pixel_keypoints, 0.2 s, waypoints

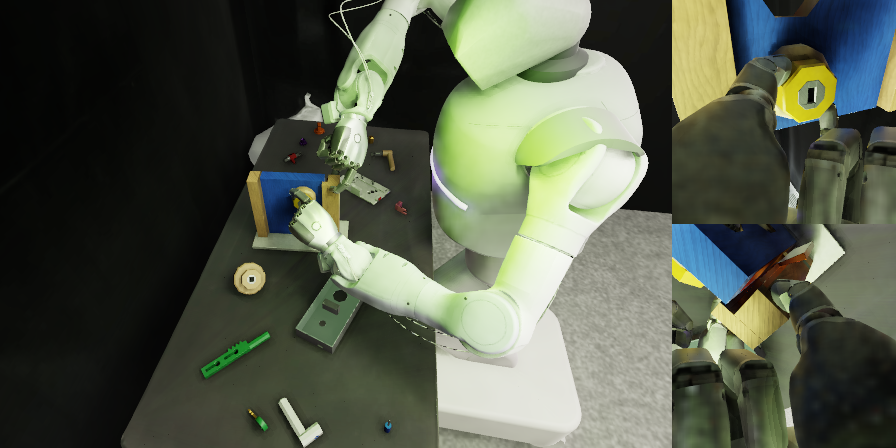R -9 -109 964, -51 61 61, 11 -65 75, 40, tips -53 -66 200, -52 -117 200, -29 -73 101, -9 -76 96, 11 -84 87. L -84 -49 974, -41 -31 86, -71 -48 -52, 42, tips -48 71 197, -48 124 197, -23 80 98, -2 81 92, 15 86 84. Camera 826, 0 -70 -72

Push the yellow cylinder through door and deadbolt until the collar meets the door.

R523381500496438516497431484t500500500i500500500 L484491503463467514470473492t500500500i500500500m500500500
